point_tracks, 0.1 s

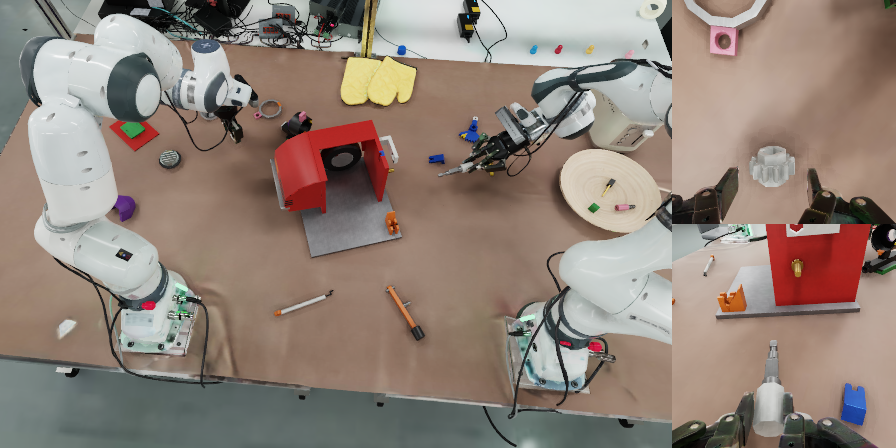R 404 -177 1235, -78 49 40, -29 -84 46, 24. L -341 -295 1342, -4 44 89, 59 73 -33, 58. Camera 1110, 1 -44 -90
0: (506.5, 143.2, 1.187)
1: (472.4, 171.3, 1.225)
2: (466.0, 160.0, 1.245)
10: (225.2, 109.2, 1.235)
11: (238.6, 142.4, 1.329)
12: (226.6, 126.9, 1.355)

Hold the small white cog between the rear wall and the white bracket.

0: (506.5, 143.3, 1.187)
1: (470.7, 168.3, 1.231)
2: (467.7, 163.1, 1.240)
10: (228.0, 109.6, 1.250)
11: (241.6, 142.7, 1.342)
12: (229.5, 127.8, 1.370)
